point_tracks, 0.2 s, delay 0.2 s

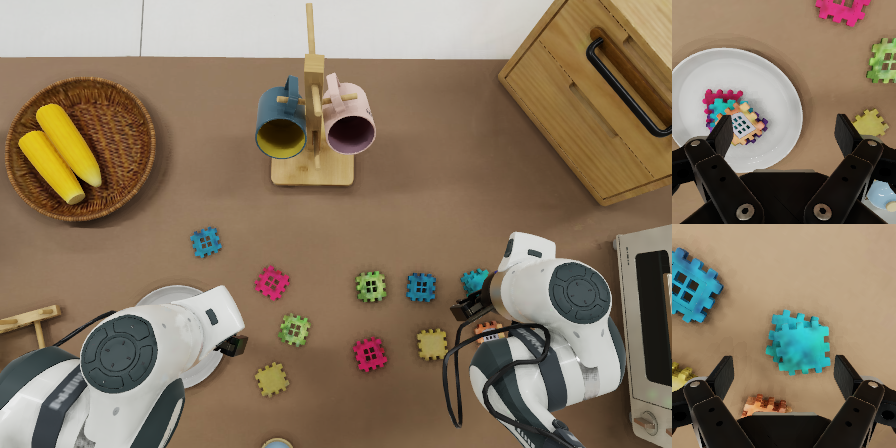R 269 128 873, -3 15 99, 86 -50 10, 87. L -213 174 776, -3 16 99, 95 30 -2, 87. Camera 911, 1 -15 -99
0: (504.7, 292.6, 0.754)
1: (456.0, 307.5, 0.868)
2: (503.9, 278.1, 0.878)
10: (186.6, 334.9, 0.658)
11: (237.9, 339.0, 0.775)
12: (176.6, 319.3, 0.777)

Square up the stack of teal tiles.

0: (509.0, 284.7, 0.770)
1: (462.6, 303.5, 0.882)
2: (505.4, 268.5, 0.894)
10: (186.8, 334.8, 0.658)
11: (238.1, 339.0, 0.775)
12: (176.8, 319.2, 0.777)
